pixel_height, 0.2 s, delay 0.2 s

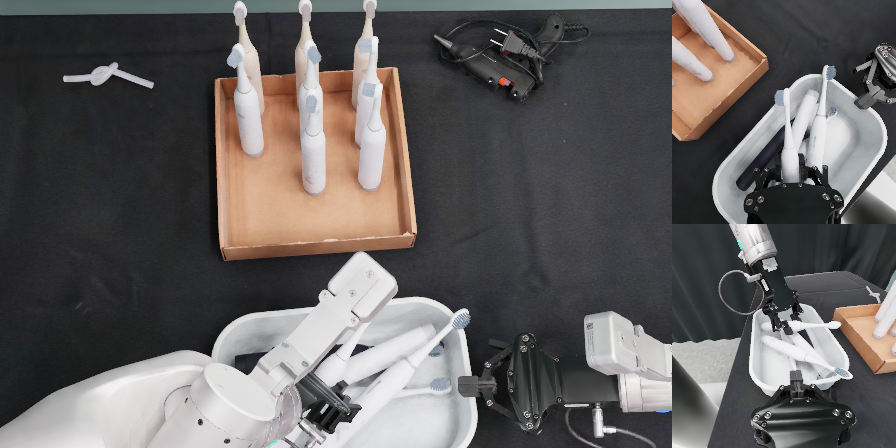R 125 902 199, -96 29 2, 3 1 100, 0. L -12 912 206, 31 88 35, 75 0 -66, 24. Camera 978, 0 93 37, 100 0 0

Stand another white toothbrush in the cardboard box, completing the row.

R470387076500500500500 L323364126501500500486
